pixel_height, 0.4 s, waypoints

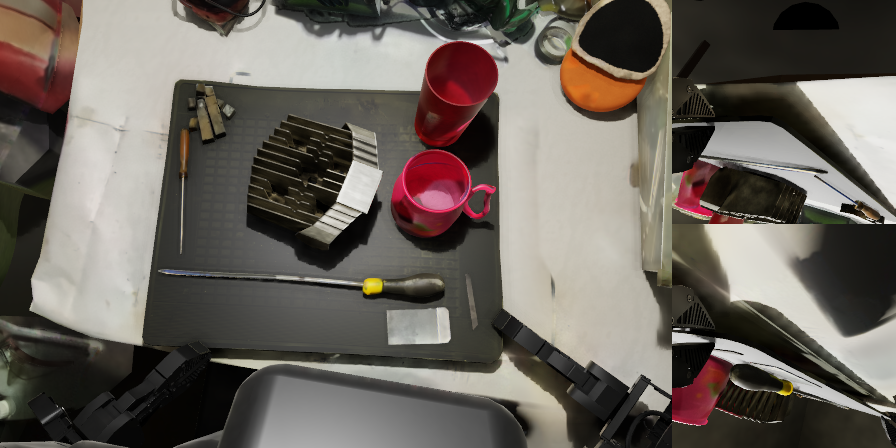R 251 827 23, -72 31 62, -39 -92 2, 11. L -190 819 -24, 63 46 63, 6 -83 55, 7. Camera 856, 1 98 20, 100 -1 0

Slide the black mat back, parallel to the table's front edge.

R508332029499503502489 L204349038501504499493
